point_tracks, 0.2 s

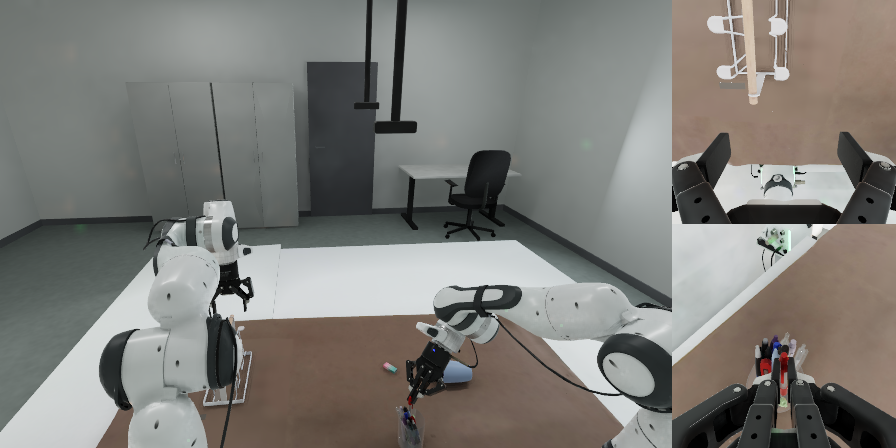R 217 493 990, -54 82 -17, -67 -30 68, 9. L -324 271 1072, 5 97 22, 99 -7 11, 88. Camera 976, 0 -93 -36
0: (433.6, 360.7, 1.010)
1: (416.8, 401.7, 0.980)
2: (408.4, 395.1, 0.999)
10: (225.9, 275.6, 1.046)
11: (248.4, 310.8, 1.078)
12: (212.3, 314.2, 1.067)

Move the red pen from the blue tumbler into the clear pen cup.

0: (433.2, 366.1, 1.008)
1: (415.2, 406.3, 0.982)
2: (408.8, 401.1, 0.997)
10: (226.0, 275.6, 1.046)
11: (248.4, 310.8, 1.078)
12: (212.3, 314.2, 1.067)
